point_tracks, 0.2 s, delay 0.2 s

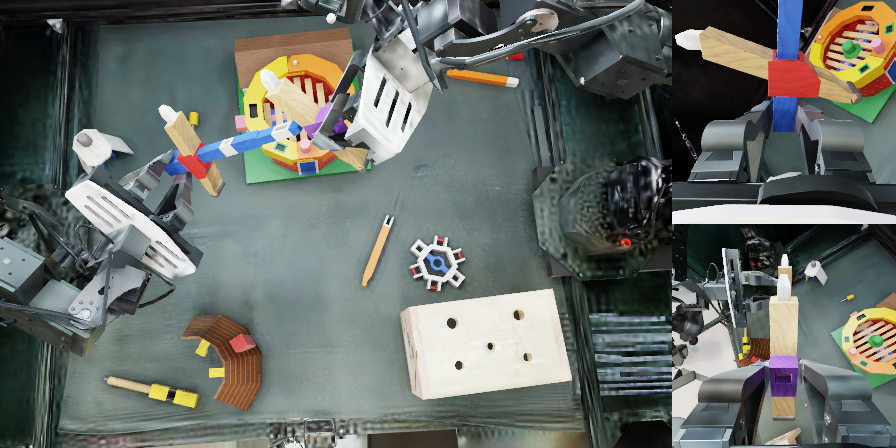R -10 -91 515, -65 26 72, 29 -78 55, 22. L -189 -68 637, 15 -73 66, 57 61 55, 18. Camera 901, 0 -23 -97
0: (422.3, 69.8, 0.429)
1: (318.7, 143.3, 0.503)
2: (332.0, 113.1, 0.526)
10: (134.6, 243.9, 0.558)
11: (186.7, 177.0, 0.648)
12: (163.1, 155.2, 0.627)

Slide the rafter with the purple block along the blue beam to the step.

0: (415.3, 62.5, 0.426)
1: (317.8, 131.0, 0.508)
2: (324.5, 116.7, 0.519)
10: (134.5, 243.7, 0.557)
11: (181.3, 171.8, 0.642)
12: (168.9, 160.3, 0.631)
